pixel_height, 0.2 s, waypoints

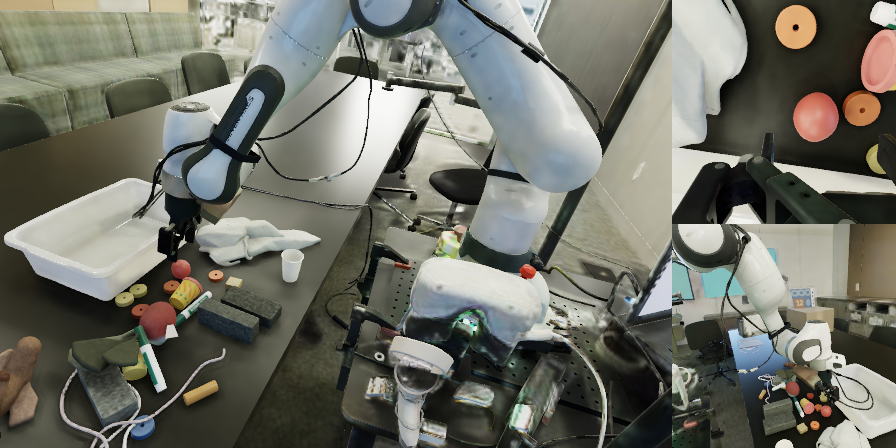R -275 562 718, -13 99 2, -18 0 -98, 74. Camera 644, 8 52 85, 99 -16 0

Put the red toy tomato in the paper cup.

R180252076500500500501
